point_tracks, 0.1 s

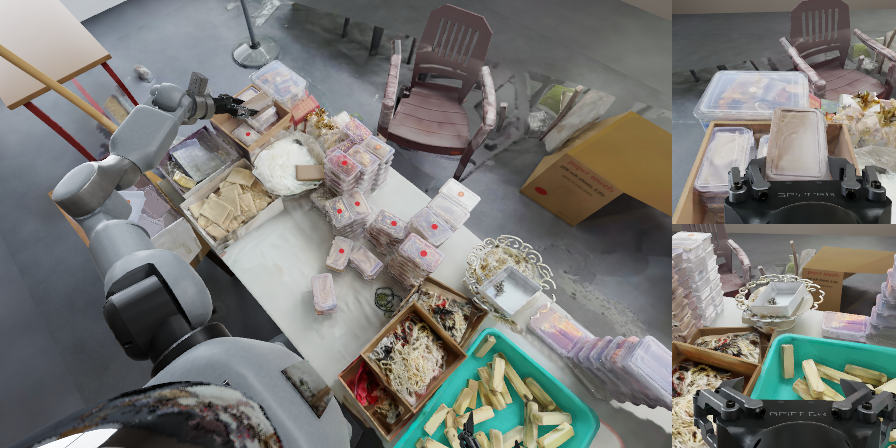R 353 449 694, 41 -40 82, 85 49 -20, 102. L -297 -409 1085, 52 -28 81, 76 60 -27, 66. Camera 1067, 0 -42 -91
0: (493.8, 482.7, 0.596)
1: (468.2, 408.4, 0.706)
2: (520.0, 441.8, 0.682)
10: (223.2, 106.0, 0.987)
11: (259.4, 113.0, 1.073)
12: (242.8, 100.9, 1.096)

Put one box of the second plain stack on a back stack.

10: (222.2, 103.6, 0.990)
11: (256.8, 109.2, 1.078)
12: (242.4, 99.4, 1.097)
